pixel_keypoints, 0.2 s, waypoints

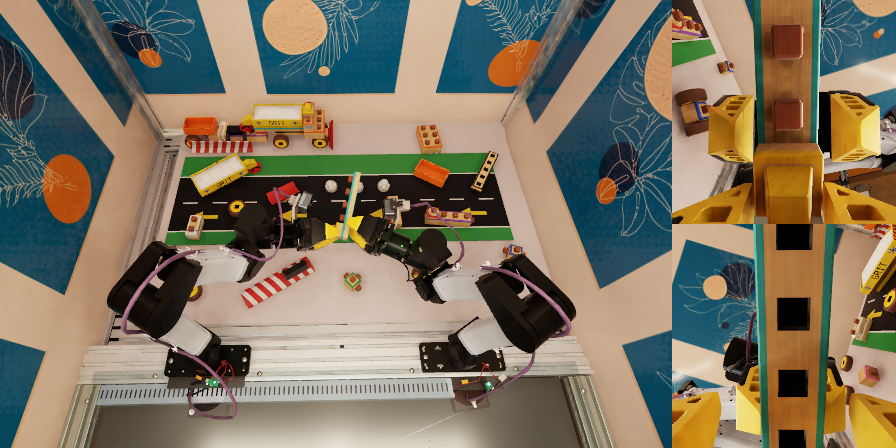R 36 5 846, -91 -41 9, -1 22 98, 65. L -6 23 846, 100 -5 1, 0 -22 -97, 30. Camera 943, 0 -50 -87

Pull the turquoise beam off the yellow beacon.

R562536502515497499514509506 L445518500498514518498516483
